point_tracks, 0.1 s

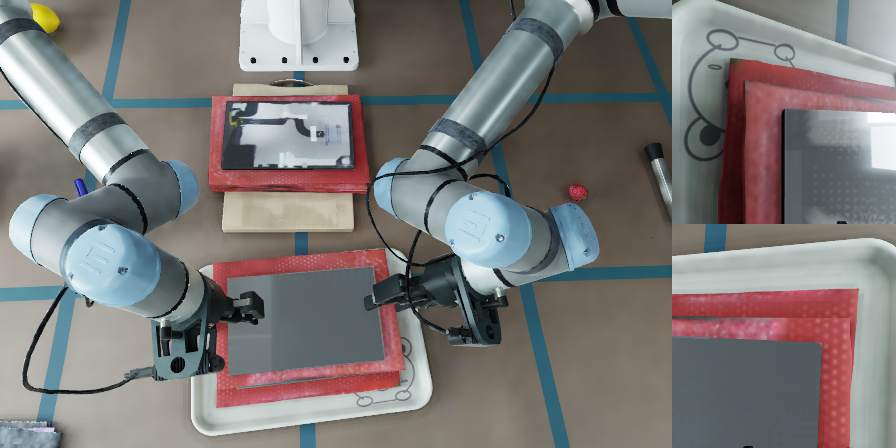R -160 153 744, 20 37 91, -97 18 14, 66. L 74 128 754, -67 37 64, -73 -19 -65, 61. Camera 799, 5 -41 -91
0: (198.4, 305.1, 0.635)
1: (260.0, 317.2, 0.738)
2: (208.5, 325.7, 0.750)
10: (444.0, 282.4, 0.677)
11: (364.9, 302.5, 0.728)
12: (398.9, 306.5, 0.780)

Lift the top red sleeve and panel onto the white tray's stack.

0: (200.0, 323.0, 0.629)
1: (262.1, 332.4, 0.732)
2: (210.9, 341.7, 0.744)
10: (445.5, 296.3, 0.674)
11: (366.2, 316.2, 0.724)
12: (399.8, 319.4, 0.777)
